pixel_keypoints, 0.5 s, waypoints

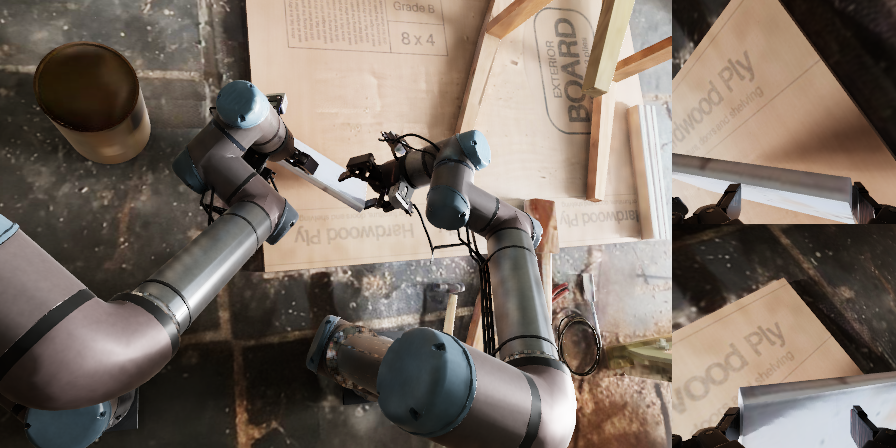R 36 -73 1074, -73 21 65, -61 -64 -47, 88. L -97 -140 1045, 18 16 97, -85 -48 24, 88. Camera 1136, 28 -14 -95

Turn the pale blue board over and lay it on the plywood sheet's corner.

R560416504532474493501433491 L443396480436417479478435485
